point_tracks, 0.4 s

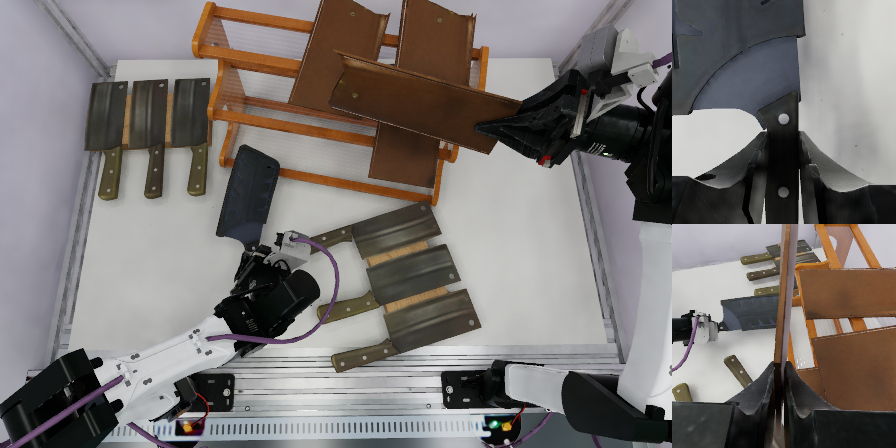R 184 -124 510, -94 -28 19, 32 -91 27, 6. L -166 63 837, -20 -68 70, 79 32 53, 22. Camera 885, 1 -31 -95
0: (591.7, 145.9, 0.487)
1: (484.8, 131.1, 0.507)
2: (489.6, 113.0, 0.513)
10: (256.4, 304.9, 0.752)
11: (261.7, 258.6, 0.848)
12: (242.9, 252.8, 0.826)

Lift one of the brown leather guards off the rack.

0: (589.0, 142.8, 0.494)
1: (484.1, 127.7, 0.513)
2: (487.3, 114.1, 0.519)
10: (265.9, 271.5, 0.765)
11: (268.5, 227.5, 0.855)
12: (259.9, 224.1, 0.845)
